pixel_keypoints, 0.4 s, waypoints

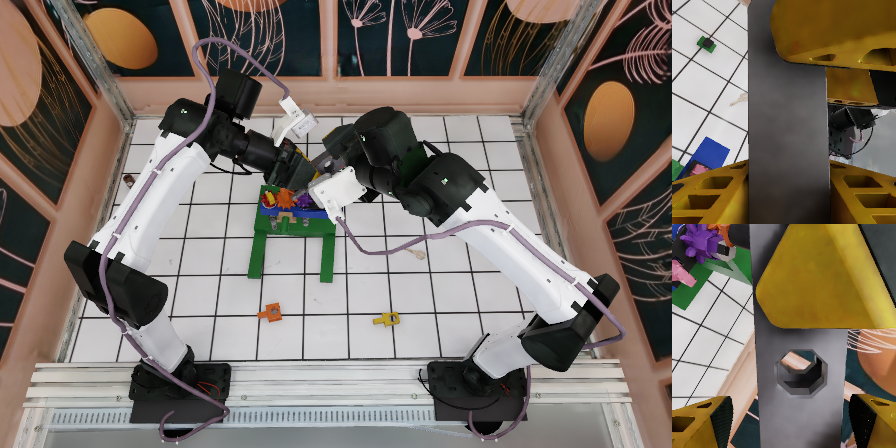R 11 -114 761, -47 -29 83, -50 -69 -53, 61. L -37 -85 768, 84 31 45, 29 45 -85, 28. Camera 967, 1 -49 -87

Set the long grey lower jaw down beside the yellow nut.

R544421500512415487500387514 L416388500480431516477425485
